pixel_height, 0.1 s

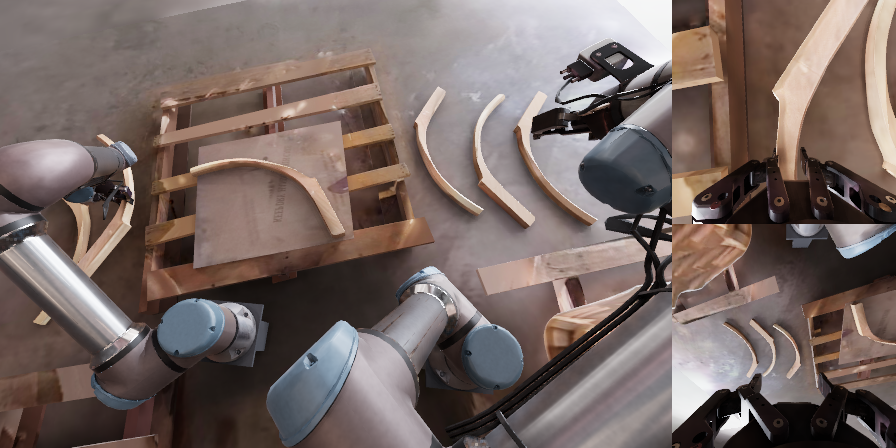R 379 446 356, 7 88 46, -99 2 11, 87. L -868 993 533, 2 100 0, -100 2 -7, 36. Camera 1079, -5 92 39, 100 5 0

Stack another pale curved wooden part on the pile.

L122188177500492500465
